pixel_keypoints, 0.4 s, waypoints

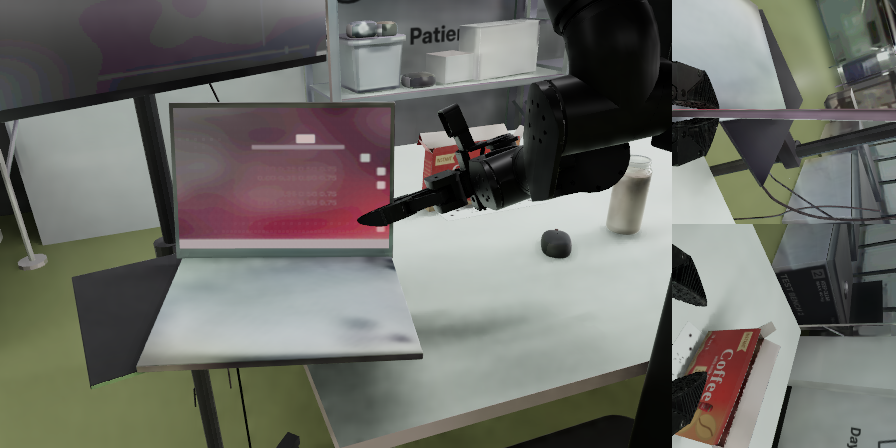R 441 -208 1091, -73 10 68, 60 -37 71, 62. L 47 -5 878, -94 35 6, 0 -16 99, 5. Camera 542, -5 -91 -42

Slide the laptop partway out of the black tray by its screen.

R776327500707355502719343498 L604463495534499493535502499
